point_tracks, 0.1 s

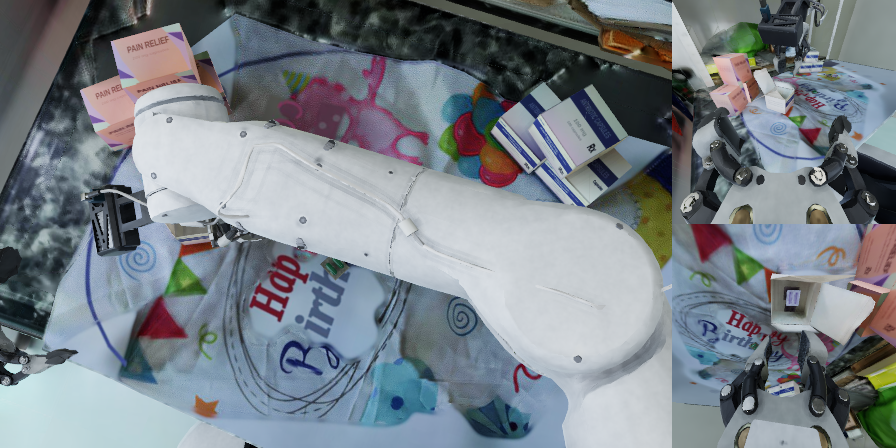R -135 -26 826, -8 13 99, -22 -97 11, 38. L -319 82 797, 82 -56 5, 56 81 -16, 120. Camera 921, 0 -20 -98
0: (207.8, 182.0, 0.708)
1: (223.3, 226.4, 0.823)
2: (213.3, 177.2, 0.830)
10: (-45.8, 360.5, 0.790)
11: (78.9, 351.4, 0.785)
12: (15.7, 246.5, 0.808)

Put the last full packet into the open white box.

0: (238.0, 192.9, 0.708)
1: (252.6, 237.2, 0.823)
2: (238.0, 188.6, 0.830)
10: (-45.6, 360.6, 0.790)
11: (79.1, 351.5, 0.785)
12: (15.9, 246.6, 0.808)
